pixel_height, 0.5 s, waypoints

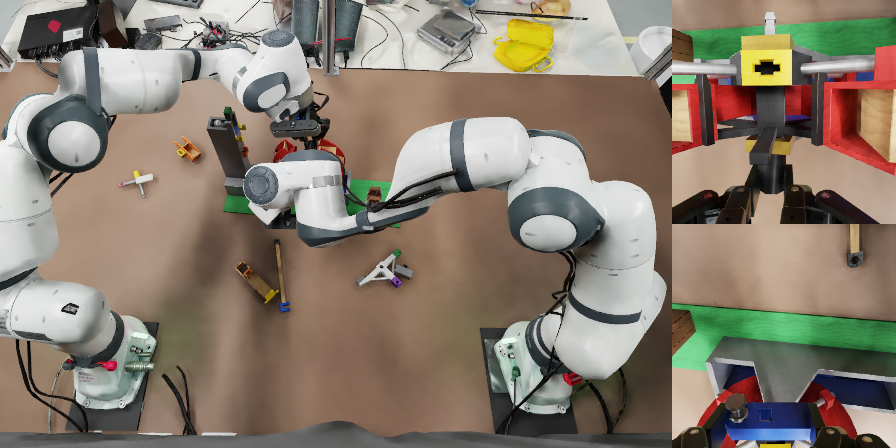R -66 911 555, 15 85 50, -99 13 8, 65. L -51 939 724, 17 99 -2, -98 17 9, 23. Camera 1092, 2 90 45, 100 -2 0

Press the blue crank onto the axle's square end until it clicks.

R305191150496501495460 L311148149498500502477
